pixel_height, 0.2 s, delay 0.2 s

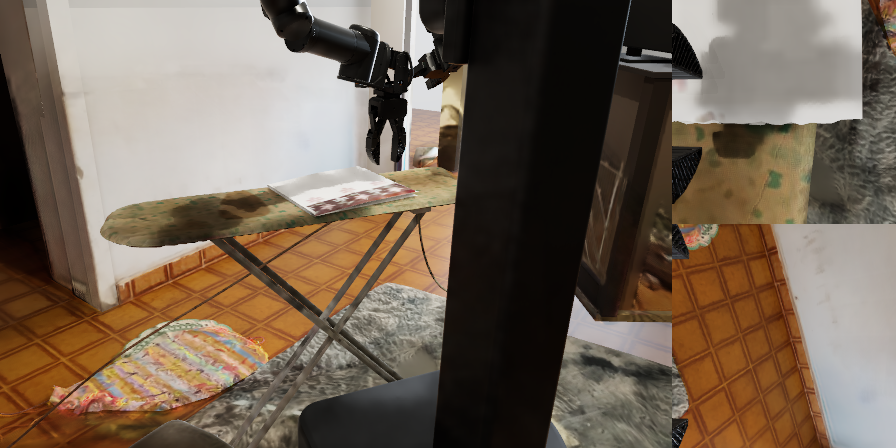R 221 231 1659, -41 59 70, 87 2 50, 105. L 126 362 1352, -1 100 1, 87 0 49, 49. Camera 430, 0 37 93, 100 0 0

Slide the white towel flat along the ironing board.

L386168045499499500499
